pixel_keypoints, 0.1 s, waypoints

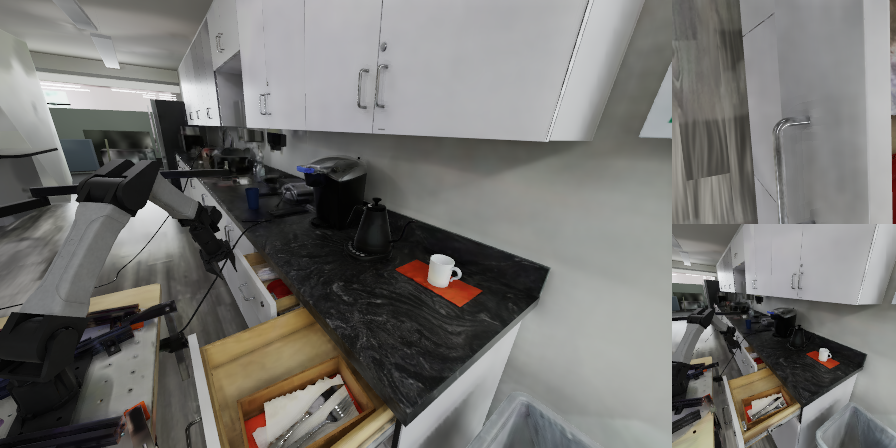R -380 173 880, 15 74 66, 82 -47 33, 48. Camera 664, 3 -93 -36

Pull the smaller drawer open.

R376536508383582498403562505
